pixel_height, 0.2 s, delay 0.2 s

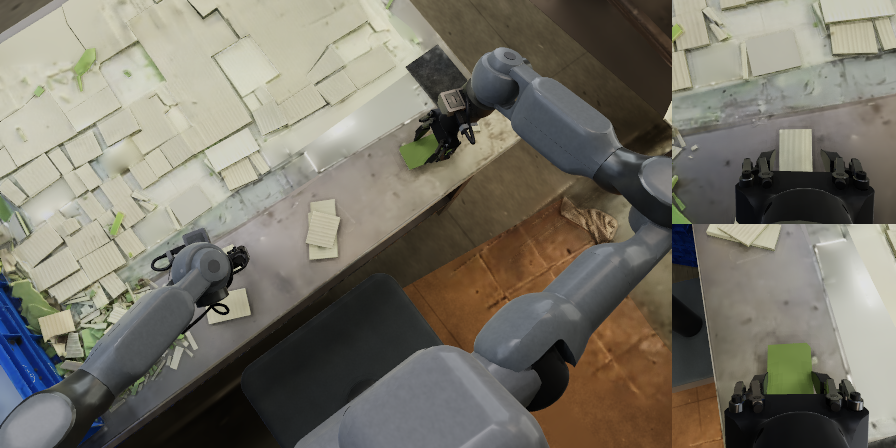R 189 1371 436, -33 93 -17, -39 3 92, 57. L -233 1367 192, -4 97 22, 92 -5 39, 61. Camera 1400, 0 98 19, 100 0 0

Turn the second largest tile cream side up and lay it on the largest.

R396160096472514518489 L230264089531500476505
